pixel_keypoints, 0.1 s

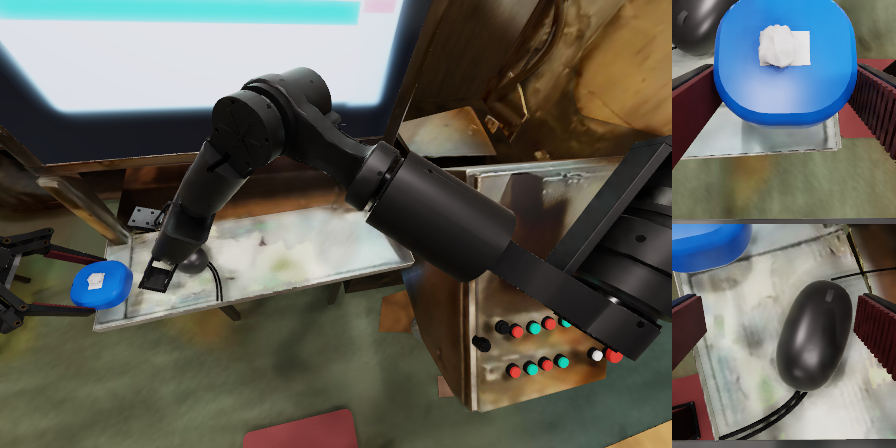R -295 52 472, -63 35 69, 6 -87 50, 85. L -382 98 441, 48 35 81, 19 86 -48, 73. Camera 544, 10 -50 -86

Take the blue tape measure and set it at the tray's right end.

R317513425290610417309512430 L148568500253630508265558493
